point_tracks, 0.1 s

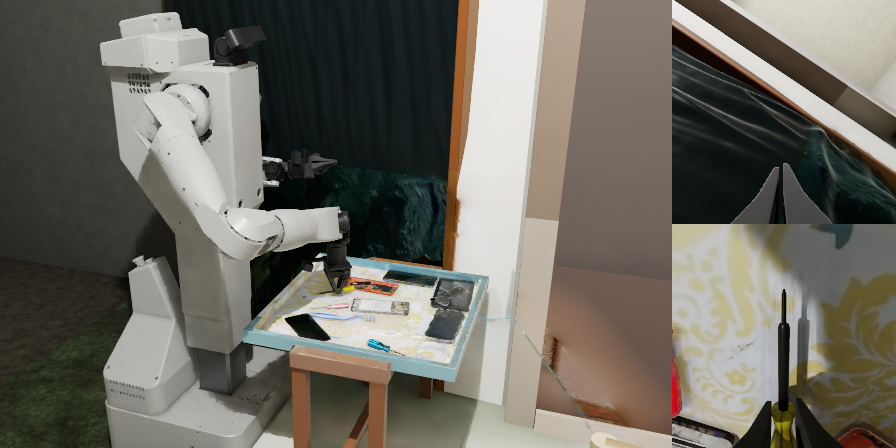R 4 194 1953, 1 95 32, -26 -31 92, 15. L -9 -198 2100, 91 -13 -41, 3 97 -24, 3. Camera 877, 0 -94 -34
0: (336.6, 251.6, 1.915)
1: (338.7, 291.4, 1.938)
2: (335.7, 286.8, 1.969)
10: (300.2, 168.2, 2.148)
11: (333.3, 165.5, 2.097)
12: (333.2, 158.8, 2.102)

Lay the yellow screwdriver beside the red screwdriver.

0: (337.5, 253.0, 1.915)
1: (339.0, 292.5, 1.940)
2: (336.4, 288.5, 1.967)
10: (300.2, 168.3, 2.148)
11: (333.4, 165.6, 2.097)
12: (333.2, 158.9, 2.102)
